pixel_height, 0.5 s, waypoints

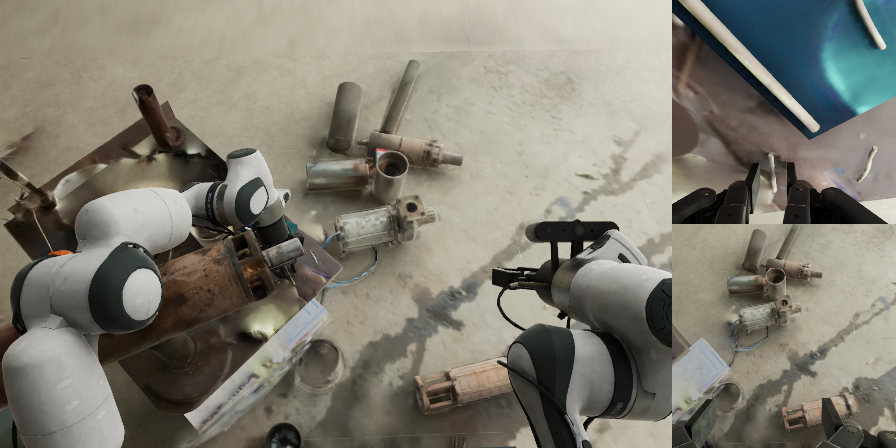R 341 767 288, -3 88 47, 100 2 2, 89. L -112 1143 433, 24 86 -45, 88 1 48, 26. Camera 1158, 1 90 45, 100 -1 0

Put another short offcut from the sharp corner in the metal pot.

L287270014501500500474
